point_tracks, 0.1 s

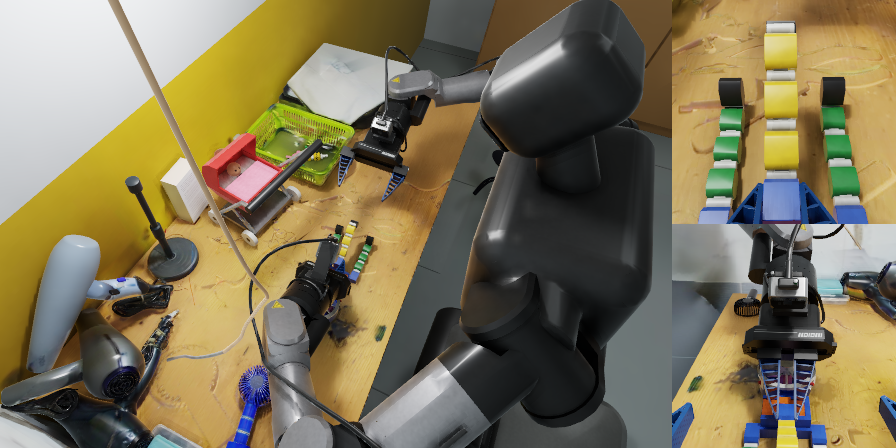R 60 -79 911, -38 84 -38, -92 -34 18, 100. L 4 92 944, 36 -40 84, 92 32 -24, 18. Camera 866, 0 -59 -81
0: (380.2, 148.7, 0.957)
1: (387.3, 198.0, 0.901)
2: (337.8, 180.8, 0.922)
10: (317.1, 290.6, 0.843)
11: (345.1, 265.8, 0.940)
12: (330.2, 260.2, 0.949)

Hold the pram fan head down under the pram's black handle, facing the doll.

0: (381.9, 144.0, 0.908)
1: (390.3, 199.2, 0.867)
2: (338.1, 179.8, 0.875)
10: (317.1, 290.6, 0.843)
11: (341.5, 264.5, 0.942)
12: (333.7, 261.6, 0.947)
